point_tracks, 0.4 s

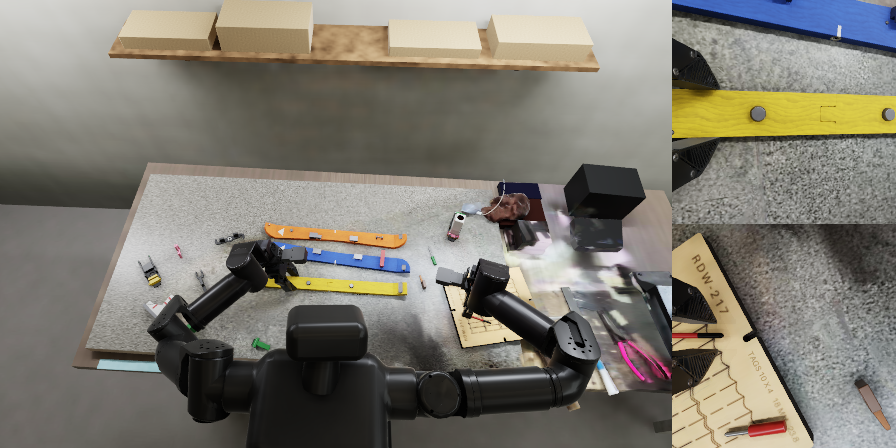R 432 285 1343, 8 55 83, 36 -79 49, 23. L -148 204 1436, 34 51 79, -7 85 -52, 44. Camera 1344, 0 -53 -85
0: (474.3, 295.7, 1.243)
1: (465.5, 316.2, 1.332)
2: (468.1, 304.5, 1.353)
10: (278.7, 267.3, 1.341)
11: (292.9, 290.3, 1.419)
12: (295.1, 273.6, 1.452)

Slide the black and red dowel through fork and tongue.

0: (473.3, 297.8, 1.256)
1: (464.6, 318.1, 1.345)
2: (467.2, 306.9, 1.365)
10: (278.7, 267.2, 1.341)
11: (293.7, 284.4, 1.430)
12: (294.4, 279.2, 1.441)
